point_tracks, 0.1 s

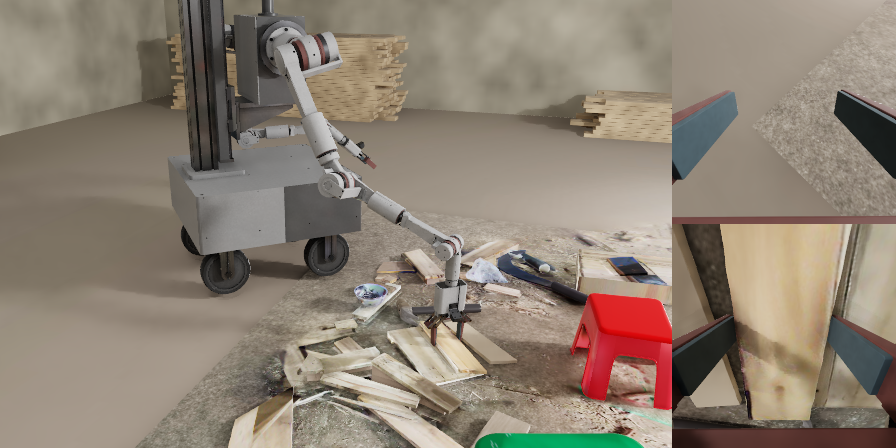R 321 343 1824, -1 93 38, -95 11 -30, 75. L 162 -271 2881, 68 52 51, 39 33 -86, 78. Base. Camera 972, 0 -94 -34
0: (449.2, 305.5, 1.778)
1: (460.4, 338.8, 1.838)
2: (431.4, 344.3, 1.809)
10: (353.7, 150.1, 2.819)
11: (375.8, 167.8, 2.838)
12: (366.5, 162.5, 2.923)
base: (0.000, 0.000, 0.000)

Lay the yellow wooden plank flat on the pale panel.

0: (449.3, 306.1, 1.779)
1: (460.8, 339.3, 1.839)
2: (431.0, 344.9, 1.809)
10: (353.6, 150.1, 2.819)
11: (375.8, 167.9, 2.839)
12: (366.5, 162.5, 2.923)
